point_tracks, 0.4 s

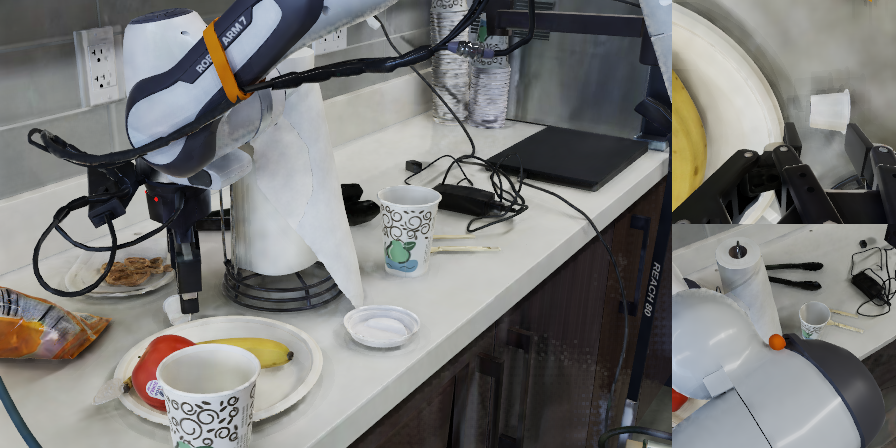R -183 89 1029, -1 89 45, -27 -44 86, 42. Camera 499, 0 -93 -36
0: (180.3, 208.1, 0.975)
1: (190.6, 309.1, 1.003)
2: (184.9, 283.3, 1.056)

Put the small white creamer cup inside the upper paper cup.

0: (176.4, 218.7, 0.988)
1: (185.8, 318.1, 1.016)
2: (179.3, 292.3, 1.069)
